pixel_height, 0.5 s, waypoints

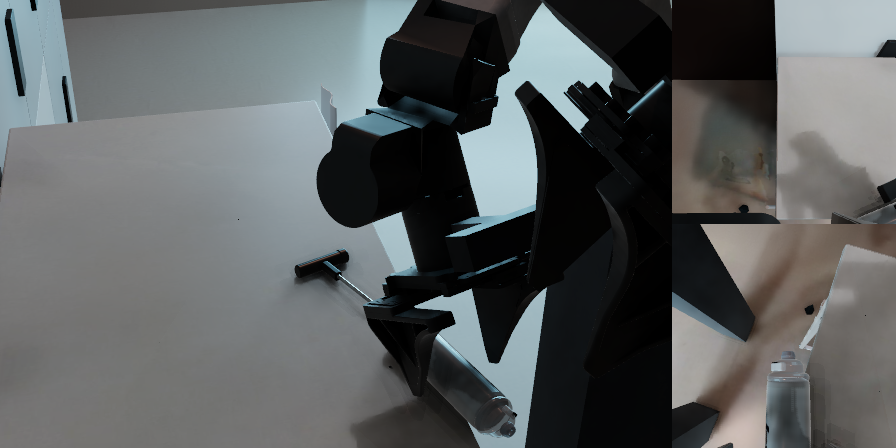R 96 521 624, 27 86 -42, -86 3 -51, 74. L 131 323 431, -71 69 -15, -21 -1 98, 74. Camera 542, 0 52 85, 100 0 0

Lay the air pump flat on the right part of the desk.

R451365020501501501500 L576313219
